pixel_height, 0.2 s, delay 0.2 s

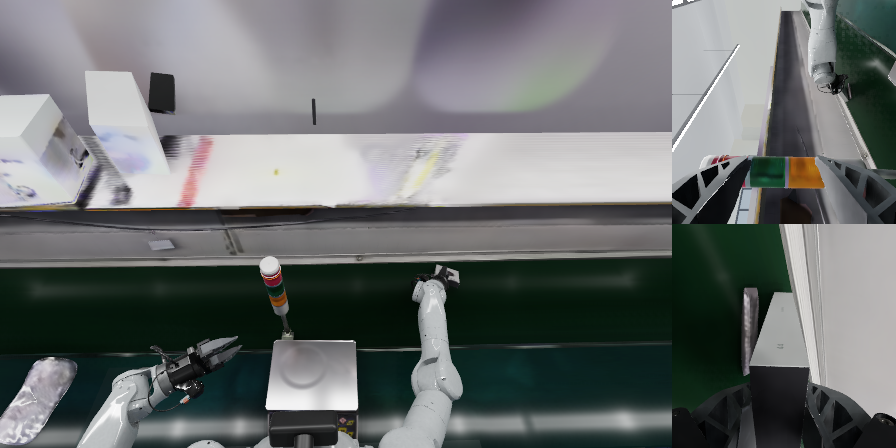R 471 1150 731, 52 56 64, 22 -82 53, 22. L -266 847 335, 87 0 50, 0 100 0, 48. Camera 1235, 0 74 67, 100 -1 0

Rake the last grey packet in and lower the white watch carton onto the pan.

R445280078500500501478 L234343388500500500501
